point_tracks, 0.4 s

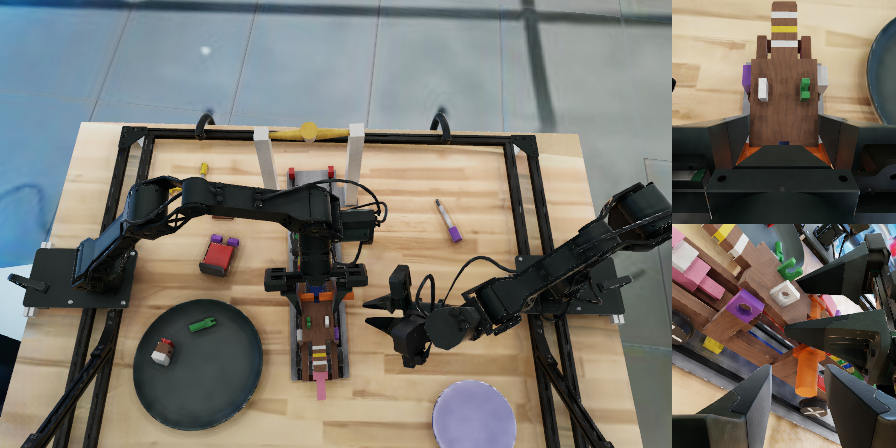R 64 163 920, -88 0 47, -18 -93 -33, 28. L -36 162 947, 2 89 45, -100 5 -6, 59. Camera 1037, 2 -40 -92
0: (434.2, 318.5, 0.863)
1: (372.7, 323.8, 0.928)
2: (368.7, 301.0, 0.912)
10: (314.8, 254.6, 0.893)
11: (296.3, 310.7, 0.945)
12: (337.9, 308.3, 0.949)

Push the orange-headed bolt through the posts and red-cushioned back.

0: (435.9, 320.2, 0.854)
1: (374.5, 327.1, 0.920)
2: (369.5, 303.9, 0.904)
10: (314.7, 255.0, 0.892)
11: (307.3, 310.1, 0.946)
12: (327.0, 308.9, 0.948)
